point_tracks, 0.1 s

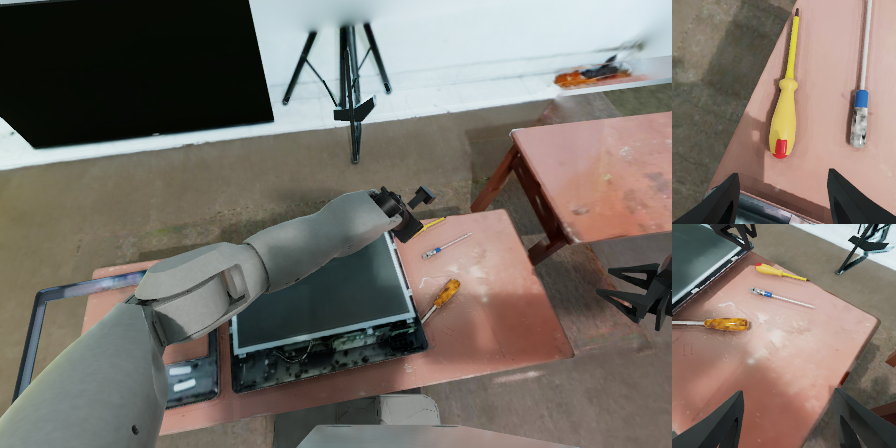R 550 118 667, -58 -21 78, 69 -64 34, 55. L 194 5 911, 43 19 88, 55 71 -43, 54. Base. Camera 898, 0 -47 -88
0: (694.9, 307.1, 0.573)
1: (601.7, 296.0, 0.654)
2: (617.0, 270.0, 0.680)
10: (394.7, 216.6, 0.806)
11: (415.5, 235.7, 0.896)
12: (398.2, 216.5, 0.927)
base: (0.000, 0.000, 0.000)

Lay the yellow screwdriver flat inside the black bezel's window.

0: (694.9, 307.1, 0.573)
1: (601.7, 296.1, 0.654)
2: (617.0, 269.8, 0.680)
10: (406.3, 212.2, 0.826)
11: (425.5, 233.0, 0.914)
12: (410.0, 213.0, 0.946)
base: (0.000, 0.000, 0.001)
